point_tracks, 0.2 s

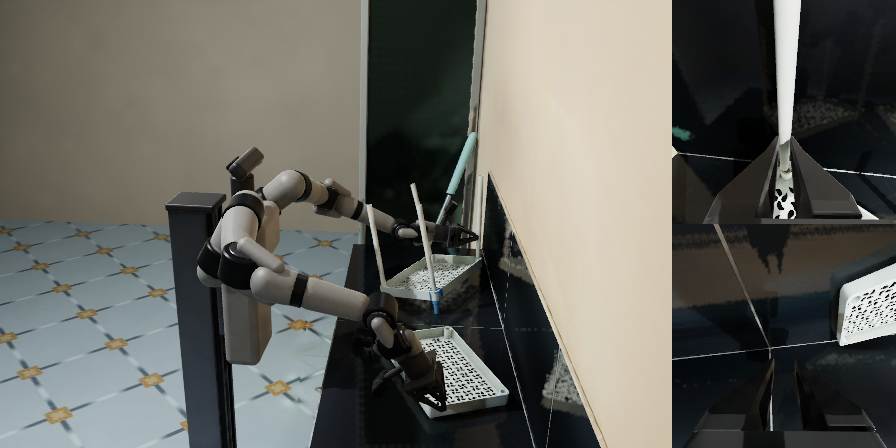R 213 361 1346, 52 80 30, 16 -44 89, 25. L 453 42 2174, 99 11 -3, -6 24 -97, 13. Base. Camera 925, 0 -94 -34
0: (412.2, 358.6, 1.311)
1: (441.0, 409.9, 1.326)
2: (441.4, 394.9, 1.366)
10: (438.0, 232.8, 2.178)
11: (475.4, 238.2, 2.158)
12: (473.9, 235.6, 2.191)
base: (0.000, 0.000, 0.000)

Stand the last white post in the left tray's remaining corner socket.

0: (412.1, 358.6, 1.310)
1: (441.0, 409.9, 1.326)
2: (441.4, 395.0, 1.366)
10: (436.4, 237.0, 2.181)
11: (473.7, 239.2, 2.165)
12: (472.9, 237.7, 2.184)
